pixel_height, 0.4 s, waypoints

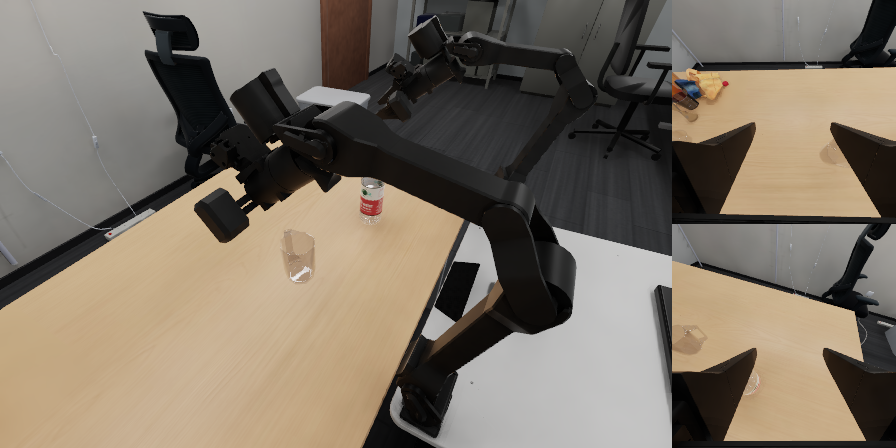R 110 327 878, -74 62 25, 23 -11 97, 78. L -156 319 447, -66 65 38, 50 0 87, 86. Camera 619, 0 62 78, 100 0 0

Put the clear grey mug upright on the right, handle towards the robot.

R358139259512459491473
